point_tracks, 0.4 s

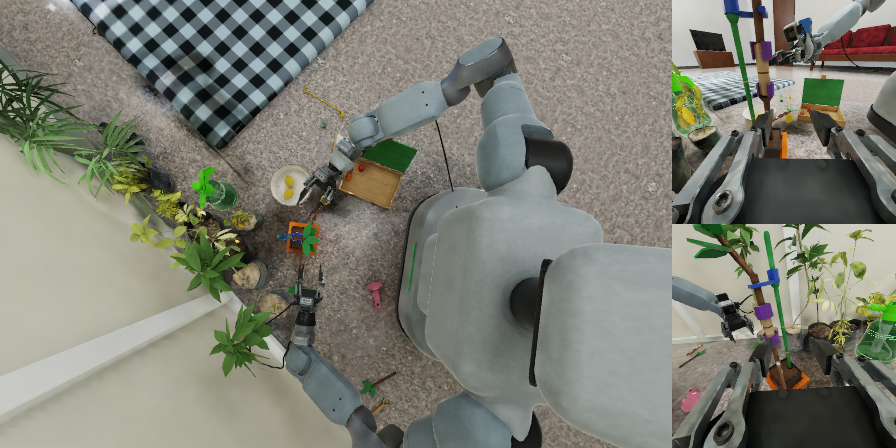R -97 -51 985, -62 77 17, -76 -64 13, 53. L -77 135 1027, 11 -98 15, 99 11 -2, 51. Camera 1251, -1 -6 -100
0: (328.6, 177.7, 0.965)
1: (313.8, 215.1, 0.980)
2: (296.6, 200.5, 0.990)
10: (307.9, 302.3, 1.009)
11: (323.2, 266.3, 1.026)
12: (301.8, 263.8, 1.027)

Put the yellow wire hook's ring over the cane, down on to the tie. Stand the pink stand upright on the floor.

0: (330.7, 172.3, 0.962)
1: (313.4, 208.2, 0.990)
2: (298.2, 191.9, 1.001)
10: (321.4, 309.7, 1.025)
11: (334.5, 273.5, 1.048)
12: (313.5, 272.1, 1.050)
